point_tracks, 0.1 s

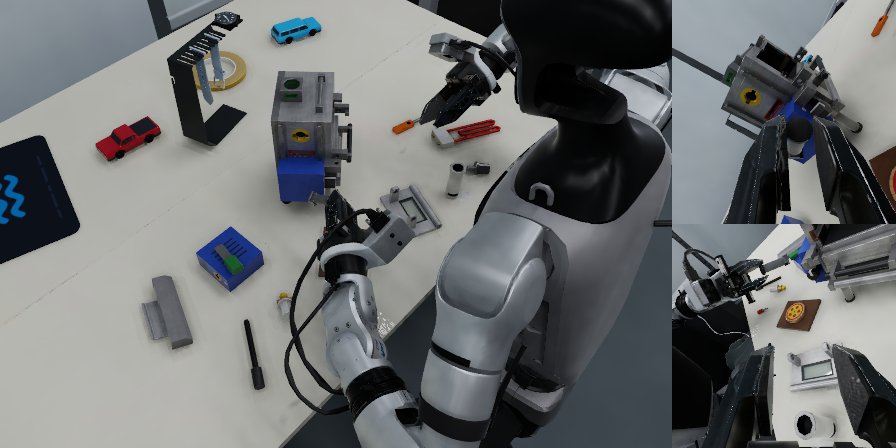R 144 -155 845, -71 70 -7, -32 -23 92, 39. L 6 -31 768, -6 -79 61, 54 49 69, 17. Camera 711, 0 -61 -79
0: (488.4, 65.2, 0.854)
1: (442.5, 121.2, 0.818)
2: (423.5, 118.7, 0.872)
10: (346.6, 276.4, 0.695)
11: (347.2, 208.1, 0.781)
12: (332.9, 194.2, 0.756)

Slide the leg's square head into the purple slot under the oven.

0: (473.5, 71.2, 0.855)
1: (429.5, 121.3, 0.806)
2: (413.8, 126.0, 0.853)
10: (353.1, 279.3, 0.702)
11: (354.8, 205.4, 0.778)
12: (349.3, 197.2, 0.762)
